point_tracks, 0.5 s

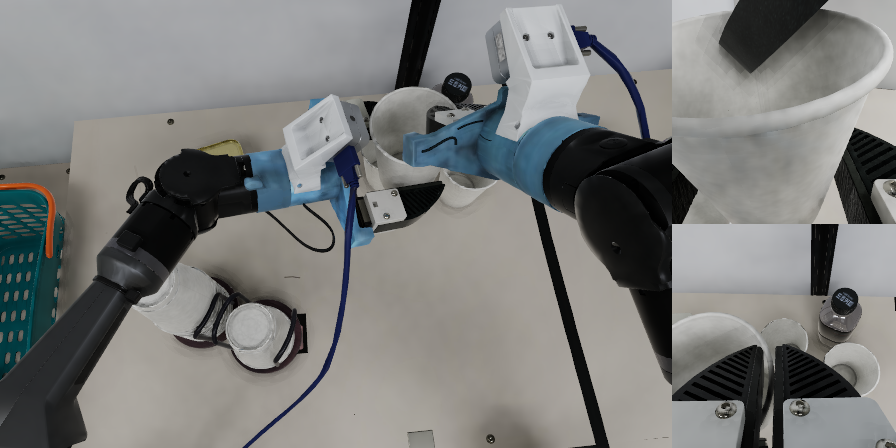R 114 -106 463, -24 -40 89, 97 -15 20, 7. L 89 -73 511, 94 -18 30, 28 90 -32, 72. Camera 720, -1 -32 -95
0: (522.8, 147.4, 0.357)
1: (437.9, 118.6, 0.460)
2: (462.9, 115.7, 0.466)
10: (313.5, 173.8, 0.475)
11: (432.0, 194.6, 0.496)
12: (403.9, 122.5, 0.526)

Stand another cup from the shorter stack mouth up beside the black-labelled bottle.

0: (522.0, 146.5, 0.357)
1: (440.3, 117.5, 0.461)
2: (458.8, 115.6, 0.465)
10: (313.6, 173.4, 0.474)
11: (436.1, 203.8, 0.492)
12: (400.7, 113.3, 0.529)
